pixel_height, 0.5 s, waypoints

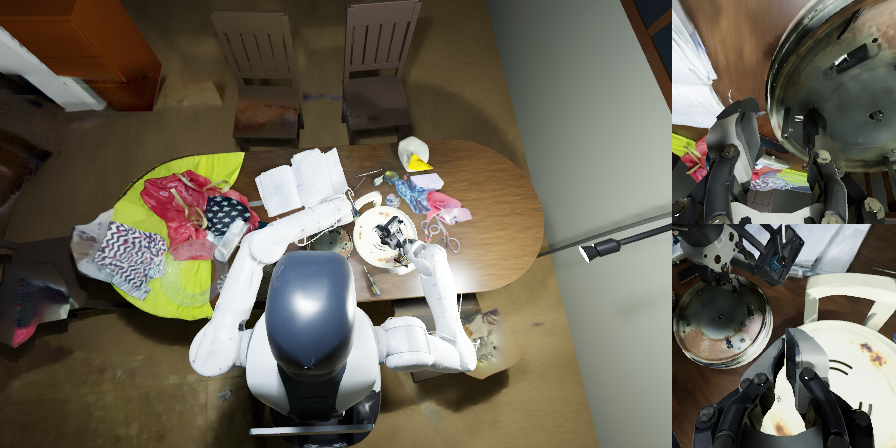R 179 1121 348, -70 40 60, 69 15 71, 0. L -30 1208 394, -21 97 10, 30 16 -94, 36. Camera 1324, 1 95 31, 100 -1 0

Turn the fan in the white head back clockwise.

R377229203 L327221156500500500501
